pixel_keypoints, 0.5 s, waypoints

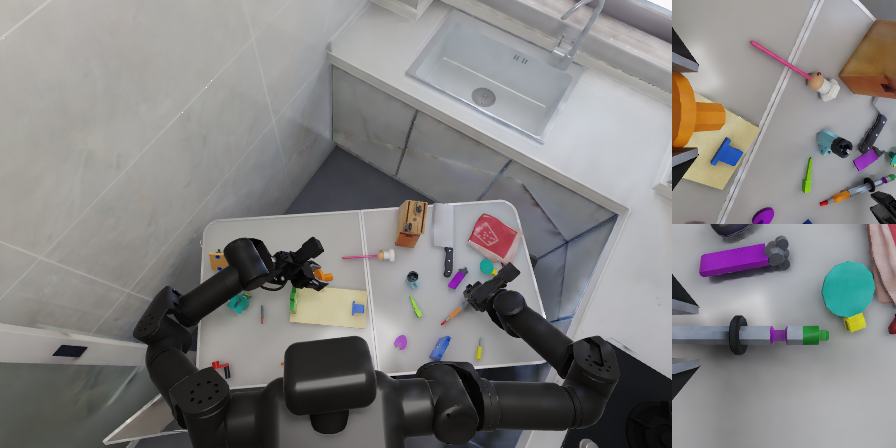R 459 253 1287, 11 28 95, 63 72 -29, 34. L -49 167 1210, 59 25 77, 40 74 -54, 56. Camera 1373, 0 -35 -93

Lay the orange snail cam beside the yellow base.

R645607500629601501643624499 L469562612496584602496557584
